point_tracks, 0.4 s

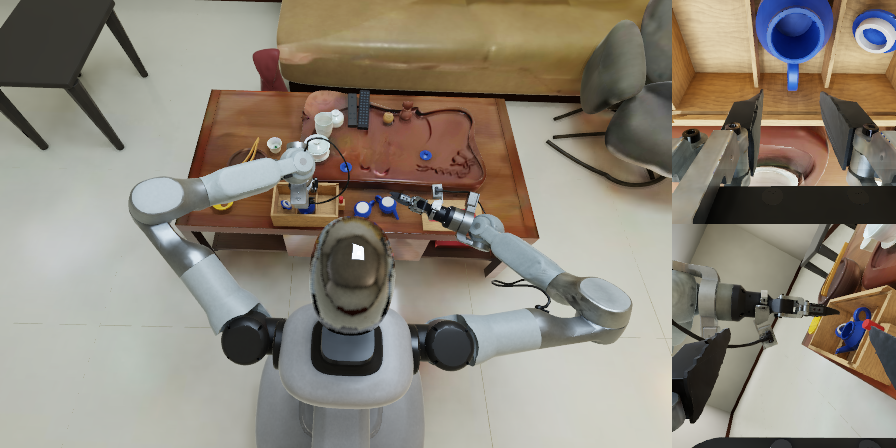R 171 -89 1141, -91 -37 17, 17 5 98, 85. L -101 -112 1270, 1 13 99, -100 -3 1, 36. Camera 1176, 1 -47 -88
0: (429.3, 209.0, 1.121)
1: (391.5, 192.7, 1.090)
2: (392.1, 197.1, 1.193)
10: (302.9, 182.9, 1.151)
11: (298.2, 191.0, 1.271)
12: (314.6, 191.5, 1.270)

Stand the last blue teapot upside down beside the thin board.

10: (301.7, 183.4, 1.156)
11: (297.1, 191.5, 1.275)
12: (313.3, 192.0, 1.275)
